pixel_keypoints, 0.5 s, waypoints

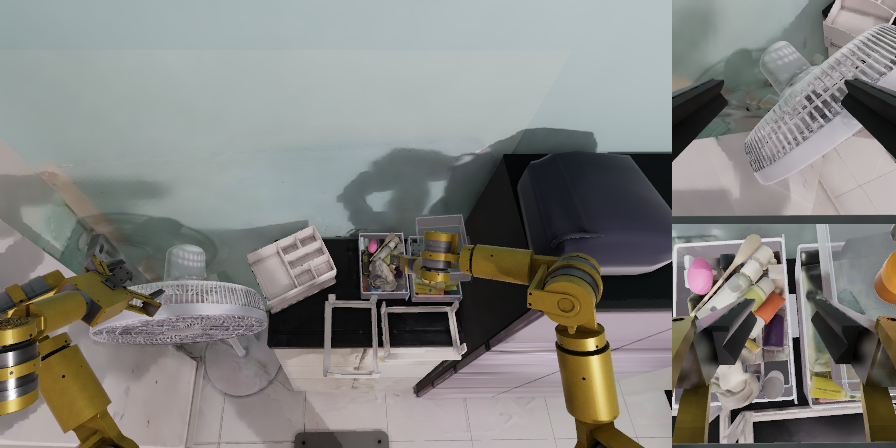R 219 105 1267, 1 -1 100, 100 6 -1, 49. L -418 118 888, -1 -4 100, 80 60 4, 91. Camera 1273, 1 -50 -87

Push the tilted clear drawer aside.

R578557497559550498584553497 L279598500
